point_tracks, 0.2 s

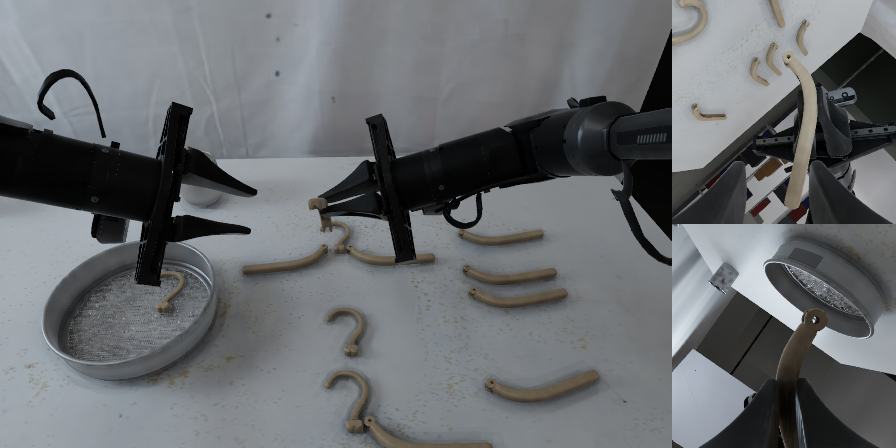R -4 -22 514, -92 24 32, 17 96 -24, 12. L -97 -14 447, 84 19 51, 12 -98 16, 31. Camera 485, -1 -77 -64
0: (437.3, 174.9, 0.476)
1: (330.3, 191.1, 0.518)
2: (335.0, 217.5, 0.511)
10: (102.8, 180.9, 0.386)
11: (241.1, 184.8, 0.451)
12: (232.8, 235.8, 0.443)

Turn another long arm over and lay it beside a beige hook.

0: (417.0, 181.5, 0.461)
1: (307.7, 195.8, 0.500)
2: (307.6, 211.6, 0.491)
10: (100.1, 174.4, 0.382)
11: (238.8, 164.3, 0.447)
12: (238.0, 216.3, 0.438)
